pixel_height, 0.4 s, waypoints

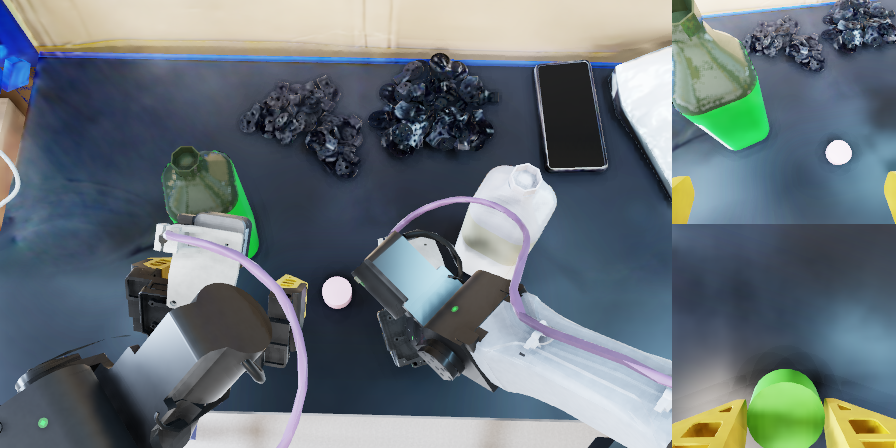R 64 788 186, -8 96 26, 96 0 29, 34. L -121 612 191, 13 65 75, 98 0 -18, 93. Camera 815, -4 93 37, 100 4 0

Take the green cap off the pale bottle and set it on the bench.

R421326020503501500488 L231277202500500500501
